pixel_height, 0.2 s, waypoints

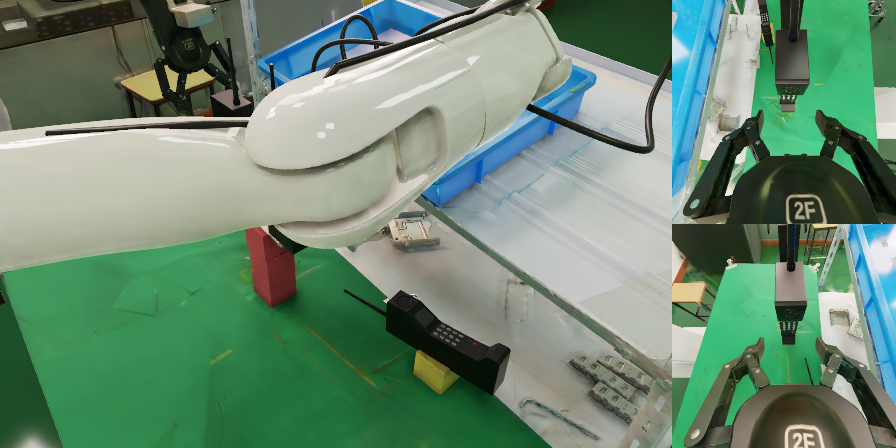R -39 487 672, -45 71 55, 78 1 62, 80. L -213 486 886, 39 80 -46, -76 0 -65, 81. Camera 817, 0 64 77, 100 1 0

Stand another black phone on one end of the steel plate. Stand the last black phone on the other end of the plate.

R314190330497500498501 L214113333503500503501
